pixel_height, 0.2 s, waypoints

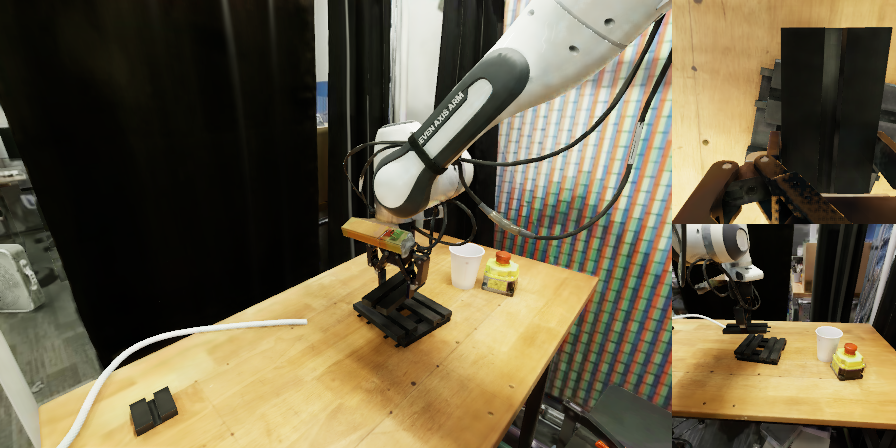R 114 385 621, 1 100 3, -72 -1 69, 64. Camera 494, -1 35 94, 100 4 0

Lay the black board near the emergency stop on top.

R400290083497517501460
